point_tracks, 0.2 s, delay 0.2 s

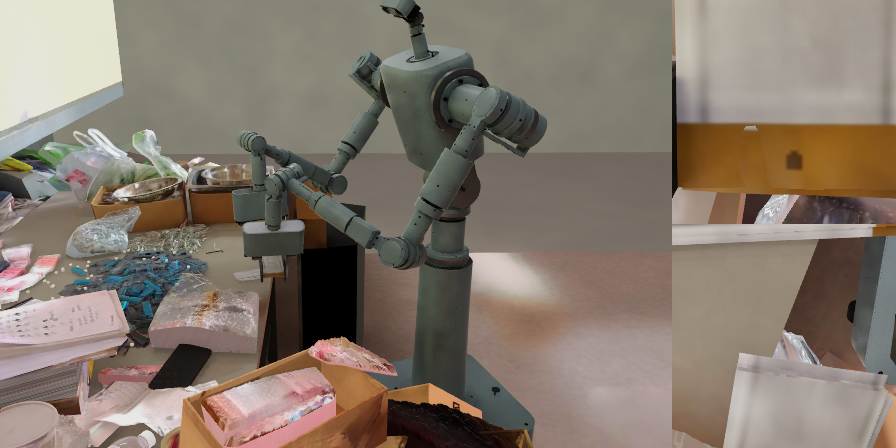R -218 64 1890, 1 94 33, 92 -14 36, 74. L -172 140 1756, -6 76 64, 99 -5 16, 57. Base. Head -6 55. Camera 821, 0 -94 -34
0: (260.5, 207.2, 1.850)
1: (247.0, 248.1, 1.873)
2: (277.6, 243.4, 1.907)
10: (273.6, 242.2, 1.679)
11: (287.6, 273.8, 1.762)
12: (259.6, 275.6, 1.750)
base: (0.000, 0.000, 0.000)
head: (-0.104, 0.957)

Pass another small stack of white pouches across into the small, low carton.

0: (258.1, 209.9, 1.861)
1: (247.6, 252.5, 1.869)
2: (272.3, 244.0, 1.932)
10: (298.6, 256.3, 1.600)
11: (309.8, 289.1, 1.682)
12: (285.1, 290.6, 1.672)
